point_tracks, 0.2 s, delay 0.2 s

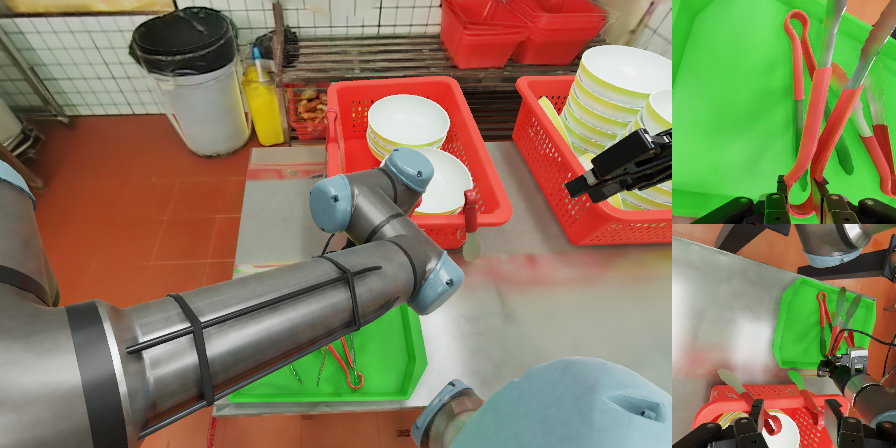R 341 -45 449, -47 44 76, -87 -8 -49, 54. L 19 117 712, -31 66 69, -91 2 -42, 24. Camera 745, 0 -60 -80
0: (703.2, 134.2, 0.358)
1: (599.4, 194.6, 0.467)
2: (572.5, 187.4, 0.431)
10: (365.6, 244.0, 0.629)
11: (335.9, 279.2, 0.703)
12: (354.0, 277.3, 0.721)

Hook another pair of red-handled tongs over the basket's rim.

0: (703.2, 134.1, 0.358)
1: (599.6, 194.5, 0.468)
2: (572.4, 187.3, 0.431)
10: (367.3, 170.5, 0.528)
11: (337.7, 216.4, 0.613)
12: (347.4, 215.9, 0.622)
